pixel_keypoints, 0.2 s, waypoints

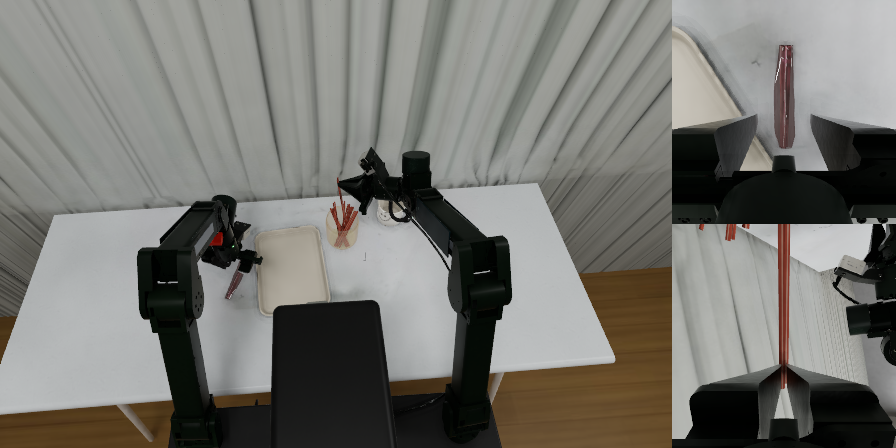R 16 -94 994, -93 -12 35, -34 67 -66, 5. L -265 118 1077, 0 56 83, -96 -22 16, 54. Camera 1011, -1 -55 -83

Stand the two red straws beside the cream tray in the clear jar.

R555453507508442505506448510 L389531500385562501413573500
